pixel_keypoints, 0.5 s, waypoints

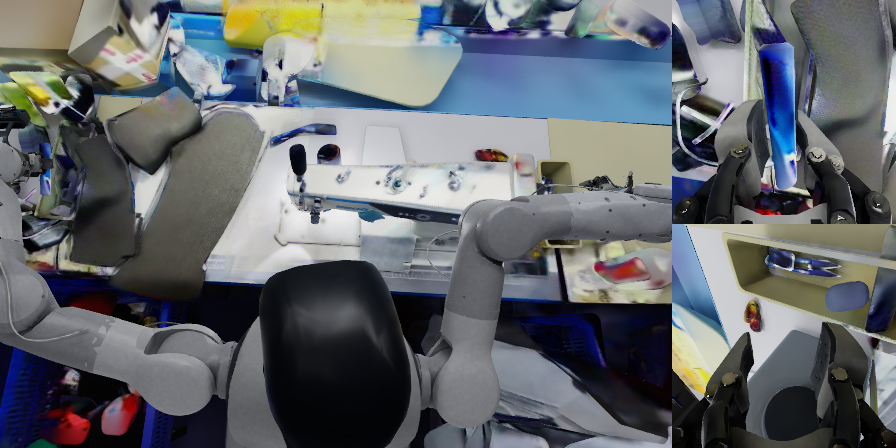R 592 -67 1050, 2 -19 98, -6 98 19, 48. L -711 -145 1059, -15 -13 98, 99 -6 14, 21. Camera 1149, 1 -30 -96

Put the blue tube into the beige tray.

R773469500746435499741481501 L193427557222427549214427552
